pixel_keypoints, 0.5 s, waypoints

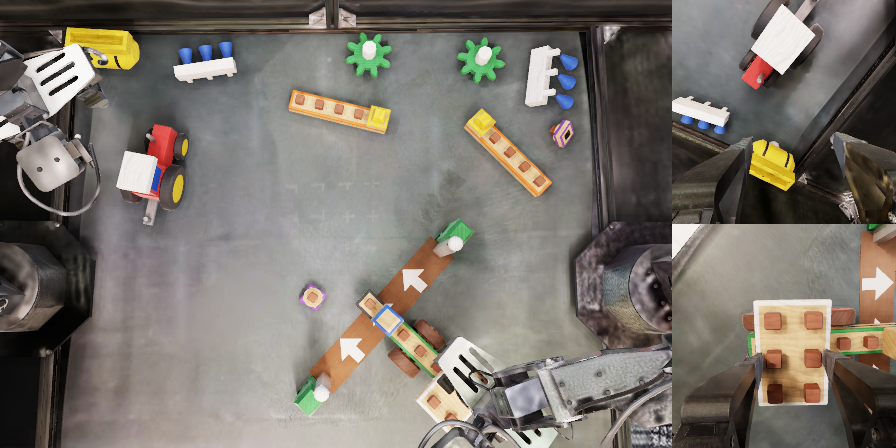R 161 219 704, -19 30 93, -70 -71 9, 45. L -323 -135 689, 6 9 99, -86 51 0, 64. Camera 861, -1 -12 -99

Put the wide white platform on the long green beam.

R677755527639765526629749520 L185291500216366500276312500
